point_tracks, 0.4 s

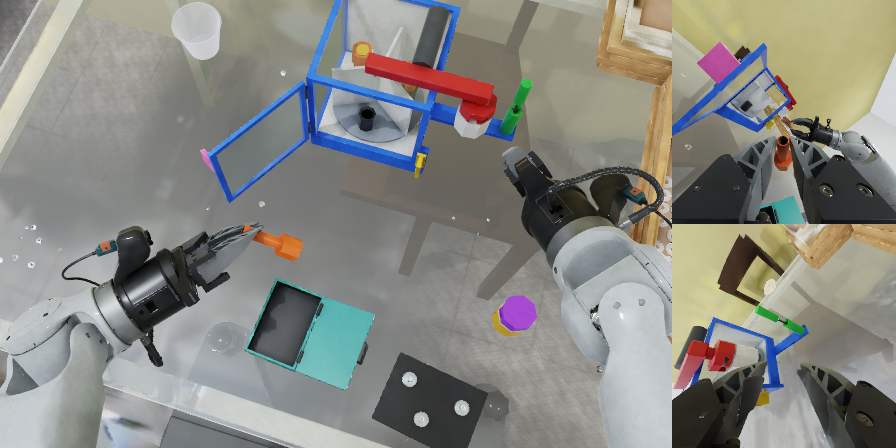R 221 -66 793, -16 -58 80, 57 61 55, 41. L -98 11 756, 85 -52 11, 30 29 -91, 14. Camera 834, 0 -34 -94
0: (559.6, 227.0, 0.696)
1: (505.9, 153.6, 0.776)
2: (526.9, 186.2, 0.809)
10: (162.6, 287.6, 0.742)
11: (255.2, 237.6, 0.740)
12: (250.0, 228.9, 0.771)

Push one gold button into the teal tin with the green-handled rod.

0: (579.0, 185.7, 0.696)
1: (522.0, 107.8, 0.762)
2: (553.1, 129.9, 0.795)
10: (162.4, 287.5, 0.742)
11: (254.0, 235.7, 0.746)
12: (250.9, 230.6, 0.765)
